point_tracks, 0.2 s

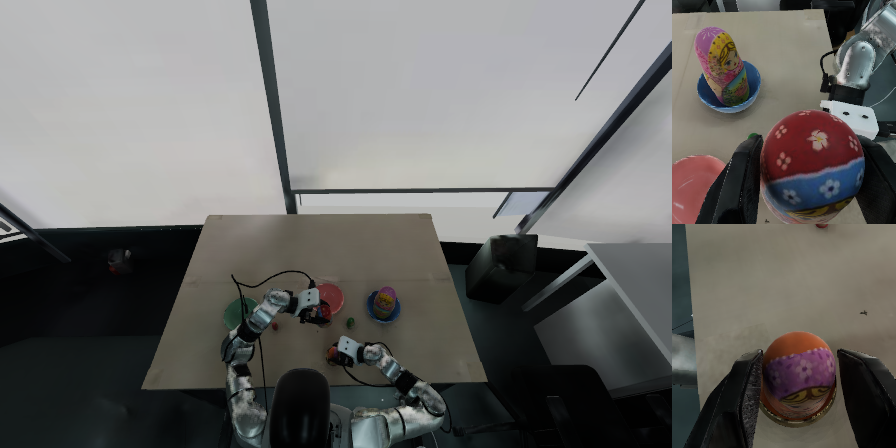R -8 443 938, -82 18 54, 26 -72 64, 43. L -28 270 824, 86 33 40, 2 75 -66, 44. Camera 1077, 2 -65 -76
0: (364.4, 355.6, 0.874)
1: (331.3, 362.4, 0.918)
2: (336.2, 343.8, 0.958)
10: (290.0, 304.8, 0.776)
11: (326.6, 323.8, 0.803)
12: (326.7, 303.3, 0.845)

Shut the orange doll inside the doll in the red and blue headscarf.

0: (364.2, 356.0, 0.873)
1: (330.4, 365.8, 0.911)
2: (336.4, 342.0, 0.963)
10: (290.0, 304.7, 0.777)
11: (326.7, 322.0, 0.806)
12: (326.8, 304.8, 0.842)
